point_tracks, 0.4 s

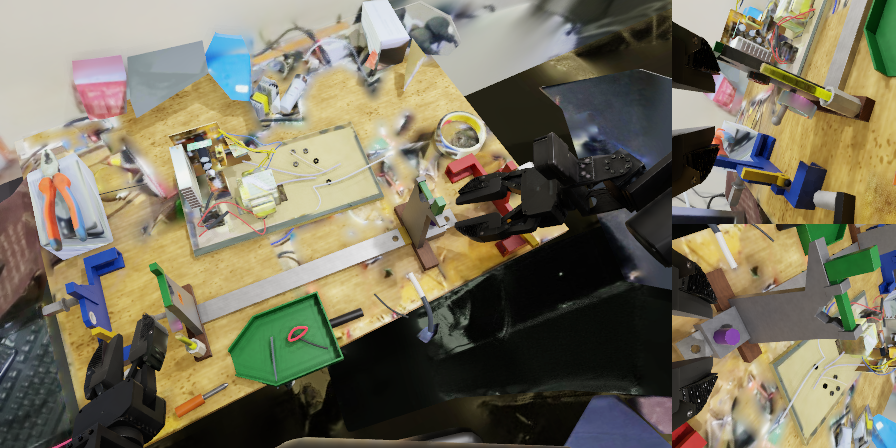R 214 -19 829, -76 17 63, 13 -91 40, 36. L -277 148 651, -27 -52 81, -84 54 7, 31. Camera 823, 0 -41 -91
0: (533.1, 198.9, 0.753)
1: (461.2, 227.7, 0.817)
2: (462.2, 198.3, 0.840)
10: (122.0, 408.5, 0.554)
11: (114.2, 344.5, 0.653)
12: (145.1, 324.2, 0.650)

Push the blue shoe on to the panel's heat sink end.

0: (533.1, 198.9, 0.753)
1: (461.2, 228.0, 0.817)
2: (462.2, 198.3, 0.840)
10: (70.1, 393.5, 0.545)
11: (83.9, 344.2, 0.657)
12: (109.6, 315.8, 0.648)
